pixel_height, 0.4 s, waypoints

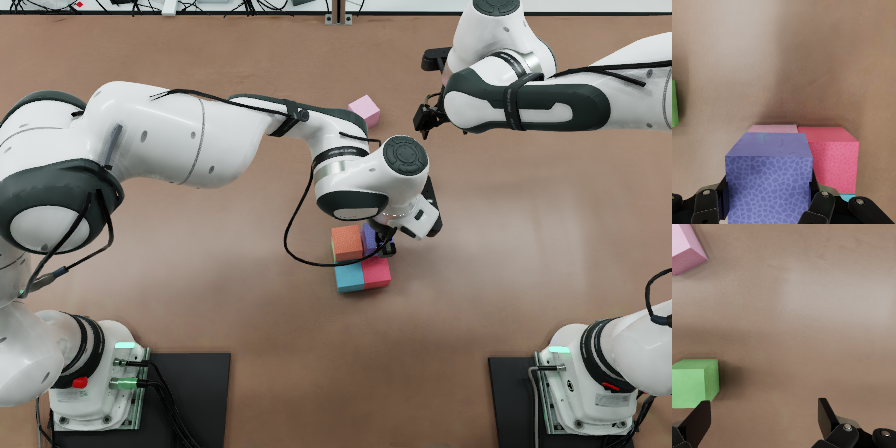R 239 844 545, 0 100 -1, 99 0 13, 89. L 90 915 326, -2 100 -2, 14 -1 -99, 59. Camera 1022, 0 93 36, 100 0 0

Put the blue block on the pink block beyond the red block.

R444134178500500500501 L374237101502500498460
